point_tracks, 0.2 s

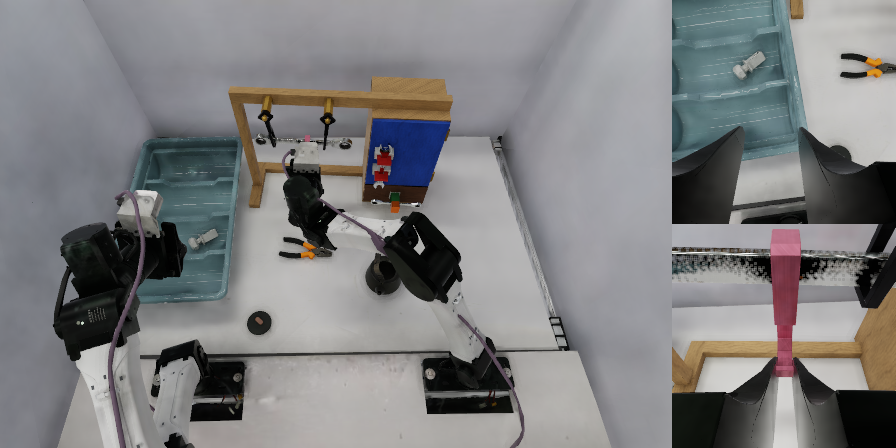R -69 -147 974, 3 -83 56, 100 3 -2, 12. L -317 45 733, 8 -46 88, 100 8 -4, 46. Camera 942, 1 -53 -85
0: (305.1, 203.7, 0.907)
1: (302.6, 166.0, 0.975)
2: (315.0, 166.3, 0.974)
10: (136.6, 285.1, 0.627)
11: (187.1, 248.9, 0.731)
12: (153.7, 245.9, 0.734)

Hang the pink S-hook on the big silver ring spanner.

0: (305.2, 204.7, 0.908)
1: (305.0, 167.1, 0.976)
2: (312.8, 167.3, 0.976)
10: (136.7, 285.1, 0.627)
11: (187.5, 248.9, 0.731)
12: (153.5, 245.9, 0.734)
